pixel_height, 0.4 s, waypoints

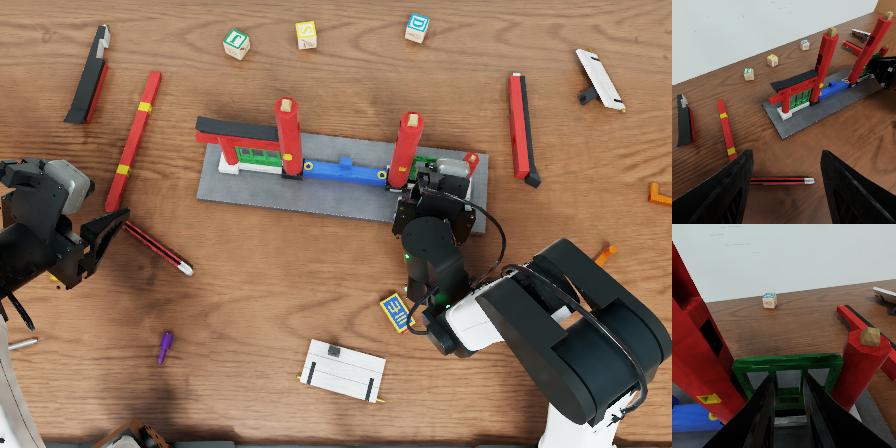R 150 802 361, 12 23 97, 99 2 -13, 23. L -253 665 259, 52 49 70, 80 1 -60, 54. Camera 885, 1 94 33, 100 -1 0

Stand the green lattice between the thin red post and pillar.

R433178070499501499488 L103204219500500500499
